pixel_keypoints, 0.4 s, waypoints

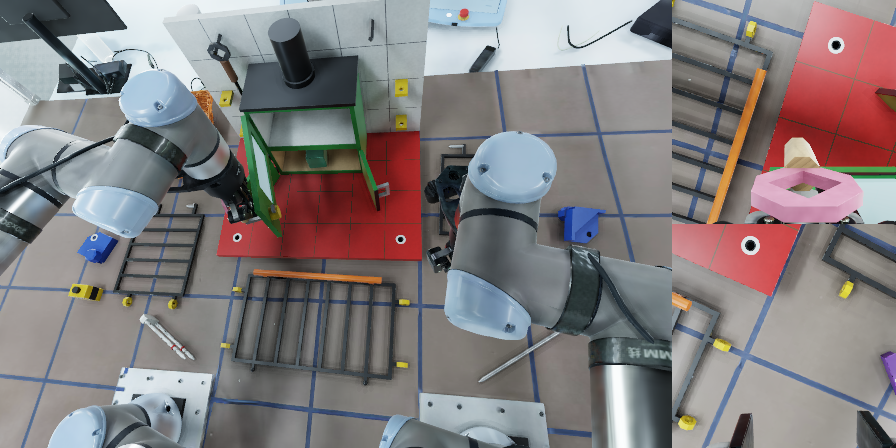R 223 61 631, 16 38 91, 92 -38 0, 64. L -168 -32 702, 16 38 91, -23 -88 41, 22. Camera 895, -16 -38 -91

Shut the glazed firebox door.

R639516500604565500648538500 L437400497454445491459455504
